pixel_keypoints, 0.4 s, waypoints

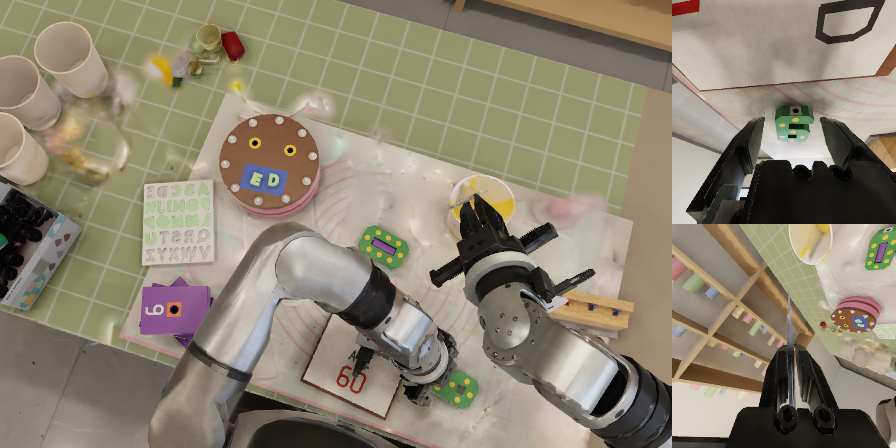R 138 -18 673, -8 -66 75, -73 55 40, 8. L 134 202 886, 32 42 85, 52 -83 21, 61. Camera 924, 0 -25 -97

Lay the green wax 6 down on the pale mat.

R670605500645465502629482498 L565649439620649433610749413
